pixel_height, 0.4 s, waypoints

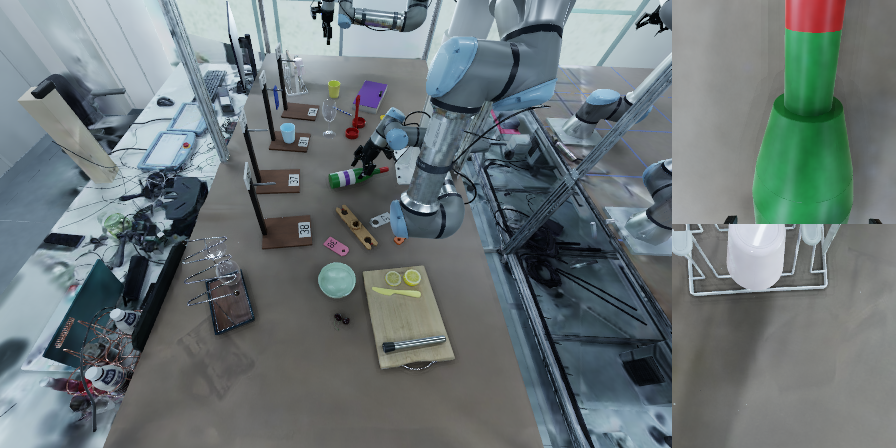R -42 762 1959, -4 100 5, -25 -6 97, 88. L 112 937 991, -48 86 -16, 32 0 -95, 87. Camera 996, 2 80 59, 100 -2 0

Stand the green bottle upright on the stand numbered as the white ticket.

L353178030500500500501
